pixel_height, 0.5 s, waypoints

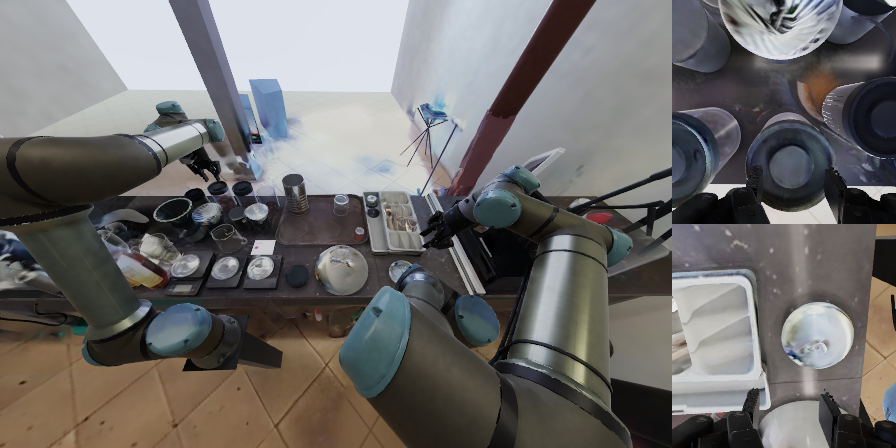R 330 551 389, -36 93 8, -13 3 -99, 49. L -591 571 752, 0 100 0, -100 0 -3, 51. Camera 755, 1 77 64, 100 -2 0

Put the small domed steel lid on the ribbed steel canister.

R411261123496441496499 L212179185500500500501
